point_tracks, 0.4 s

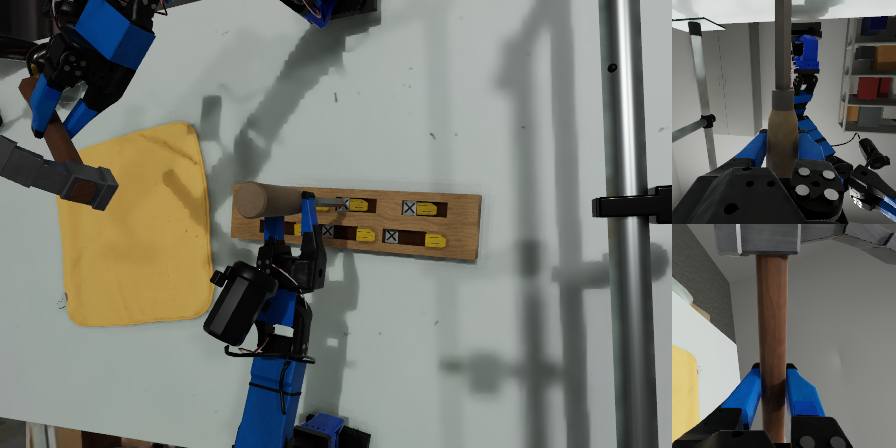R -276 -97 485, -58 78 24, -58 -19 -79, 17. L -48 -21 557, 11 -99 -1, -92 -11 38, 29. Camera 699, -38 1 -93
0: (107.0, 12.0, 0.456)
1: (66.7, 128.7, 0.499)
2: (27.2, 115.2, 0.470)
10: (279.9, 313.1, 0.559)
11: (272.8, 202.6, 0.566)
12: (312.1, 206.8, 0.548)

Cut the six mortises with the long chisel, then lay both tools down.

0: (114.7, 13.2, 0.445)
1: (70.0, 132.6, 0.483)
2: (48.0, 125.9, 0.467)
10: (275.8, 311.8, 0.566)
11: (280.8, 204.1, 0.570)
12: (296.6, 205.8, 0.562)
